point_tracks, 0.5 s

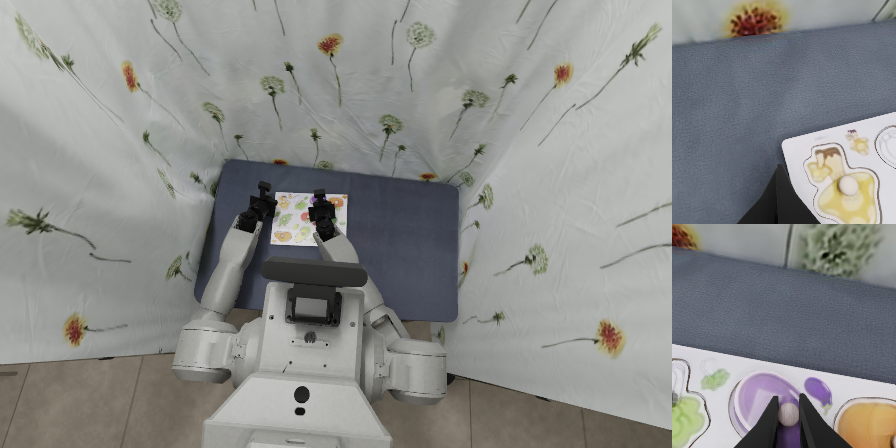R -66 -94 1448, -14 -59 79, 99 -14 7, 13. L -260 -109 1431, 23 -50 84, 95 29 -9, 0. Camera 1371, 2 -32 -95
0: (323.0, 217.9, 1.353)
1: (315.7, 201.3, 1.447)
2: (323.7, 200.2, 1.449)
10: (258.9, 210.9, 1.330)
11: (273.5, 197.5, 1.430)
12: (268.9, 196.1, 1.431)

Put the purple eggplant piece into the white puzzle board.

0: (322.2, 218.8, 1.352)
1: (315.3, 202.2, 1.446)
2: (322.0, 201.1, 1.448)
